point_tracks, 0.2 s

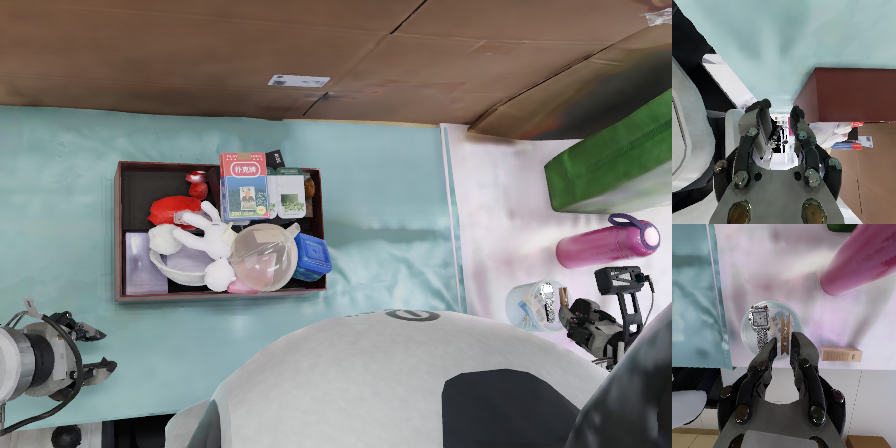R 380 144 1082, -37 -35 86, 92 -1 39, 18. L -296 155 810, 25 10 96, -13 -98 14, 23. Camera 972, 37 -17 -91
0: (622.2, 349.6, 0.979)
1: (559.0, 312.7, 1.075)
2: (577.0, 311.4, 1.089)
10: (26.8, 360.3, 0.695)
11: (93.8, 332.9, 0.813)
12: (96.6, 368.6, 0.807)

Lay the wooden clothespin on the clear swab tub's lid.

0: (626.4, 351.1, 0.971)
1: (562.6, 313.9, 1.067)
2: (580.2, 312.5, 1.082)
10: (26.9, 360.3, 0.695)
11: (93.7, 332.7, 0.813)
12: (96.6, 368.7, 0.807)
